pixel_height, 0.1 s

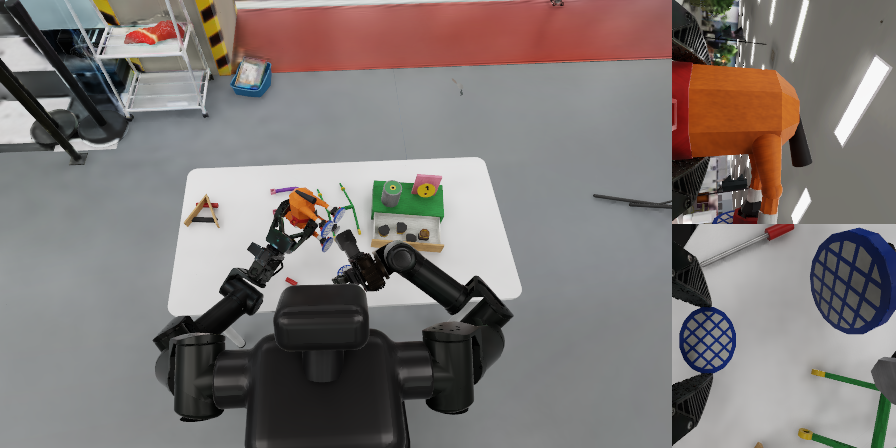R 40 1193 460, -21 91 34, 85 0 53, 62. L -82 1014 617, 56 -40 73, 79 0 -61, 72. Camera 1280, 0 88 47, 100 0 0

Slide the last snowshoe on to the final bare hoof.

R347273090500502504459 L307203265500500500459
